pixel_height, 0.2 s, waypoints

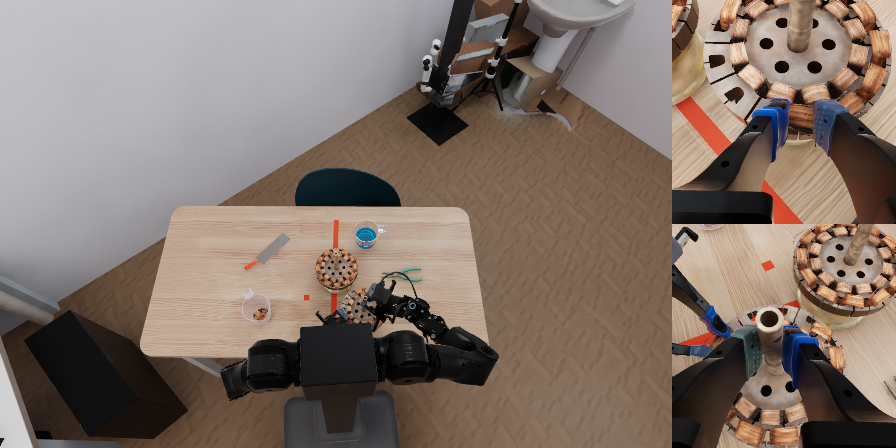R 61 1199 389, -73 58 36, 44 -1 90, 14. L 11 1269 344, 60 56 57, 69 0 -73, 18. Camera 1370, -2 88 48, 100 2 0

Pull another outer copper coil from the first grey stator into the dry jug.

R365301174498499497486 L340316143503501497482
